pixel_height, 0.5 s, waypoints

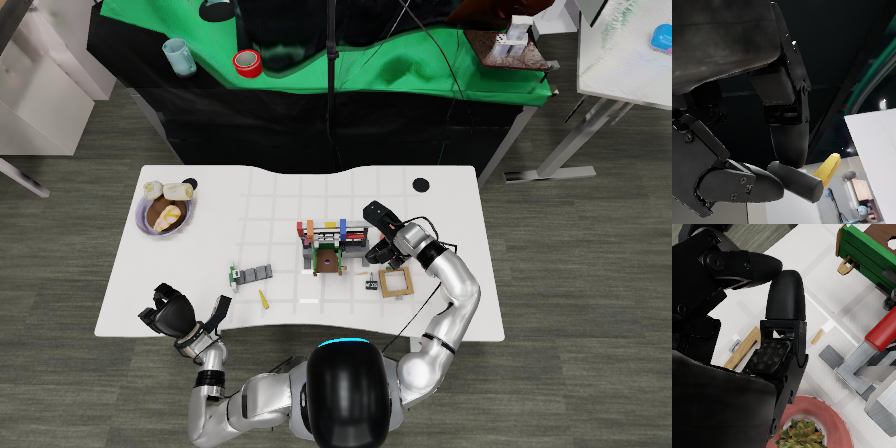R 72 886 307, -75 50 -43, 14 76 64, 0, tips -7 85 123, 3 94 122, -44 50 62. L -441 841 199, -80 43 41, 3 72 -70, 12, tips -14 -77 124, -11 -97 122, -52 -47 58. Camera 1077, -2 91 42, 100 2 0

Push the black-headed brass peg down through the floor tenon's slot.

R370261189500500500500t500500500i500500500 L194273285468556504488t500500500i500500500
